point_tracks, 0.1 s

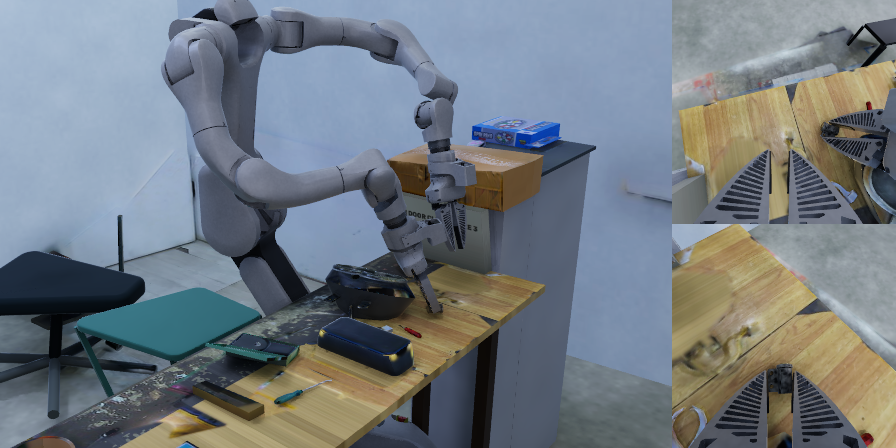R 237 195 1859, 39 83 39, 19 34 -92, 32. L 304 52 1920, 18 98 9, -81 20 -55, 22. Camera 849, 0 -94 -34
0: (415.2, 263.6, 1.813)
1: (429.2, 298.9, 1.883)
2: (435.7, 308.0, 1.836)
10: (448.4, 198.0, 1.909)
11: (450.1, 246.4, 1.908)
12: (462.1, 242.8, 1.932)

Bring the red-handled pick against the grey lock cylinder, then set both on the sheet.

0: (415.7, 264.1, 1.815)
1: (431.3, 302.3, 1.870)
2: (433.8, 305.8, 1.852)
10: (448.5, 198.0, 1.909)
11: (450.0, 246.4, 1.908)
12: (462.2, 242.8, 1.932)
